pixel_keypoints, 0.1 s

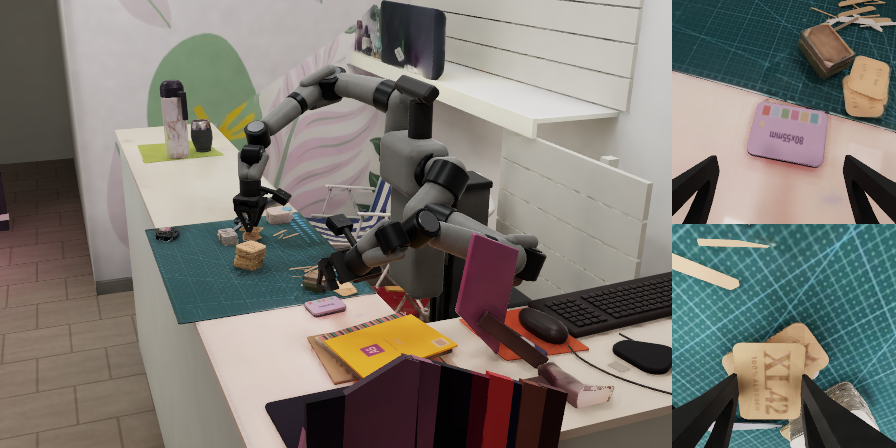R -228 5 2088, -1 94 34, -26 33 -91, 38. L 1 118 1625, -46 44 77, 80 -18 58, 79. Camera 757, 0 -94 -34

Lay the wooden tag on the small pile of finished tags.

R416445500422502503413515497 L528548500520576501480592499
